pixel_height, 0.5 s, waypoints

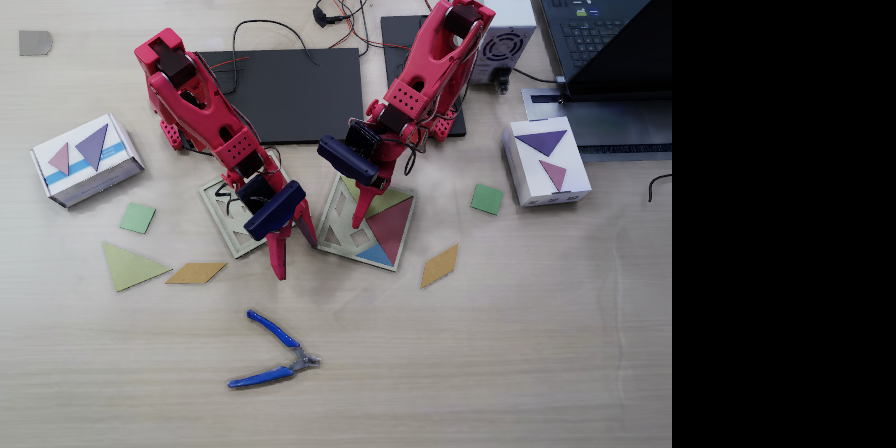R -39 602 181, 48 73 -49, 47 25 84, 70. L 48 599 261, -16 96 -22, 29 26 92, 69. Camera 622, 1 94 34, 100 -1 0

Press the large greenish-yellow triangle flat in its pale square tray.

R307248020499500500499 L363199039505500495501
